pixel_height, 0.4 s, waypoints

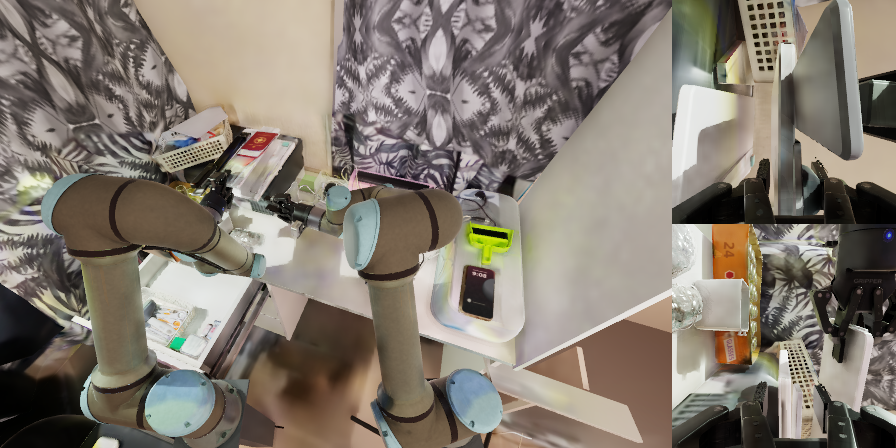R -234 763 721, -92 0 38, 0 -100 0, 42. L -354 666 748, 14 1 99, -6 -100 2, 38. Camera 919, 1 77 63, 100 -1 0

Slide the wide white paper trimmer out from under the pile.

R263201157500501500501 L229177254500500500462
